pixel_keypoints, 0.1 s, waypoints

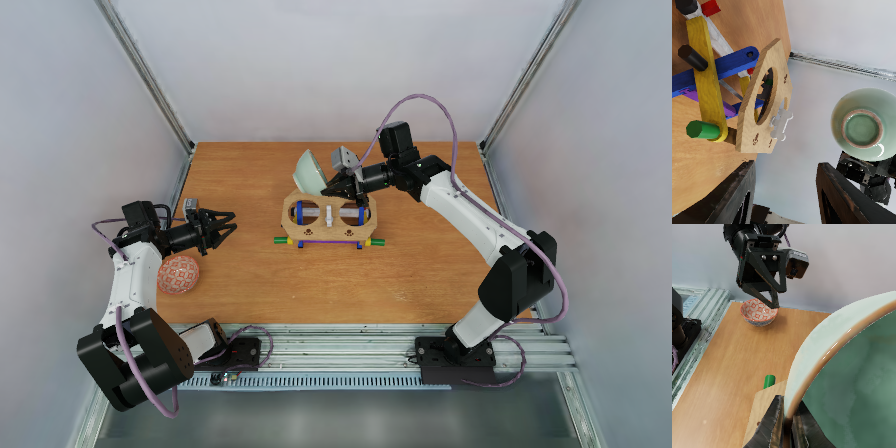R -23 -76 678, -94 22 24, -10 -89 44, 4. L -258 -6 732, 79 -33 52, 14 -72 -68, 35. Camera 858, 0 -51 -86

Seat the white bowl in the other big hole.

R545433506500470540499460534 L333547483385507504386535502
